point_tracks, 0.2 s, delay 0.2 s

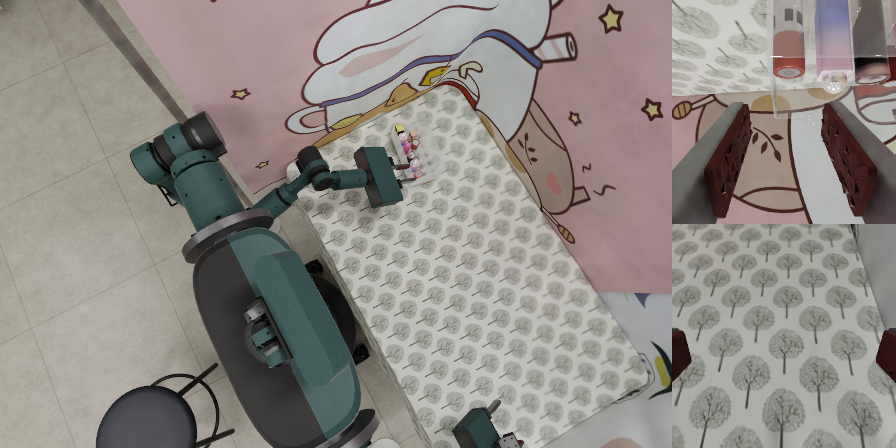R 388 456 931, 69 -23 69, 47 87 -17, 86. L 193 -135 1102, 80 -14 58, -31 -93 21, 31. Camera 1160, 0 -22 -98
0: (483.4, 457.5, 0.849)
1: (494.3, 402.5, 0.940)
2: (519.4, 446.9, 0.922)
10: (374.2, 176.9, 1.032)
11: (404.3, 165.2, 1.107)
12: (410.9, 182.5, 1.096)

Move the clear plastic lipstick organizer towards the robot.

0: (484.5, 458.2, 0.849)
1: (495.3, 403.1, 0.940)
2: (520.4, 447.6, 0.922)
10: (397.2, 177.1, 1.065)
11: (425.0, 165.5, 1.140)
12: (431.8, 182.4, 1.129)
